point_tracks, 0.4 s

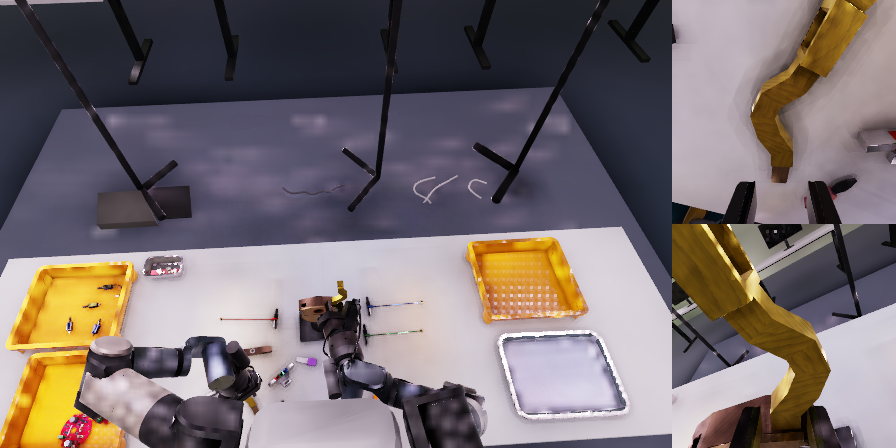R -6 242 1199, -20 -65 73, 89 19 41, 27. L -264 516 1181, 15 68 72, 81 -50 31, 29. Camera 1317, -1 -57 -82
0: (342.4, 338.5, 1.111)
1: (327.0, 303.4, 1.189)
2: (340.9, 305.1, 1.209)
10: (233.8, 381.5, 1.095)
11: (254.4, 392.3, 1.189)
12: (240.0, 402.8, 1.174)

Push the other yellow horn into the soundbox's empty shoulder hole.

0: (342.4, 338.5, 1.111)
1: (327.1, 303.4, 1.190)
2: (340.8, 305.1, 1.209)
10: (237.4, 386.3, 1.118)
11: (257.5, 396.4, 1.212)
12: (243.1, 407.1, 1.196)
